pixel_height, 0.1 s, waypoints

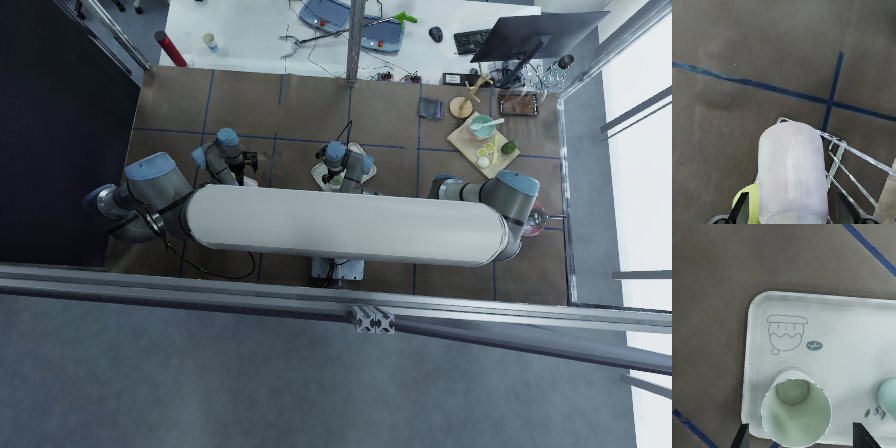R 7 1454 509, 1 100 0, 77 0 64, 87. L -450 1438 479, -8 96 -29, 16 -27 -95, 77. Camera 1581, 1 98 18, 100 -1 0

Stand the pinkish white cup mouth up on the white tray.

R335177128500500500501 L242182138500500500500
